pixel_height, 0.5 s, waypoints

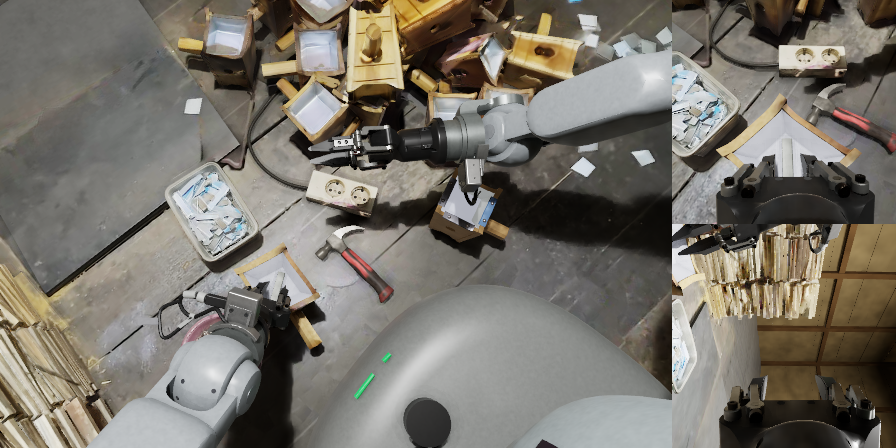R -28 713 274, -99 -2 -11, 2 -100 -2, 54. L -103 870 93, 12 88 45, 97 0 -25, 28. Camera 1012, 0 97 23, 100 0 0

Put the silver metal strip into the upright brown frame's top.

R317155299500500500501 L263304220501500500501
